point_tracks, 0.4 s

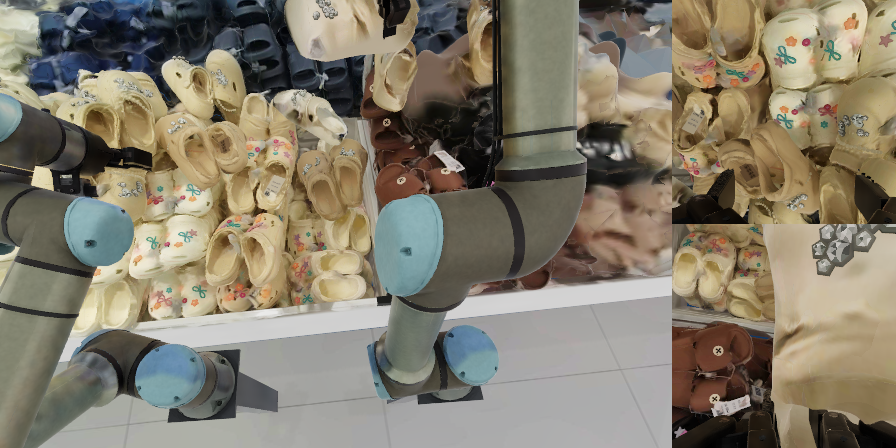R 94 -370 641, 8 31 95, -26 -91 32, 28. L -422 -116 700, -3 2 100, -100 4 -3, 88. Camera 1891, -1 -50 -87
0: (391.6, -45.2, 0.527)
1: (391.0, 32.5, 0.633)
2: (383.1, 13.7, 0.649)
10: (85.6, 153.5, 0.580)
11: (99.3, 167.5, 0.699)
12: (153.7, 165.6, 0.702)

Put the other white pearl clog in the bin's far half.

0: (379.0, -23.5, 0.588)
1: (379.5, 42.1, 0.694)
2: (376.7, 35.2, 0.702)
